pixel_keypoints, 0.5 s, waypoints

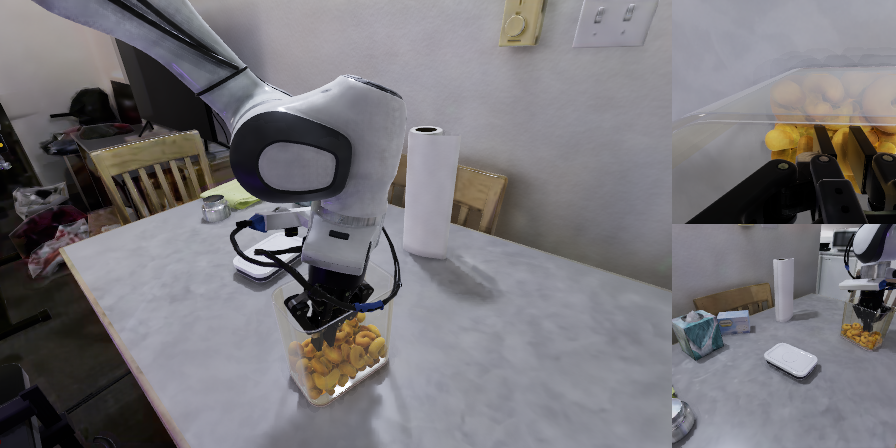R -18 165 482, -16 89 43, 83 -12 55, 16. Camera 440, -5 -88 -48

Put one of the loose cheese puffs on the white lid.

R502568502476675498500663504
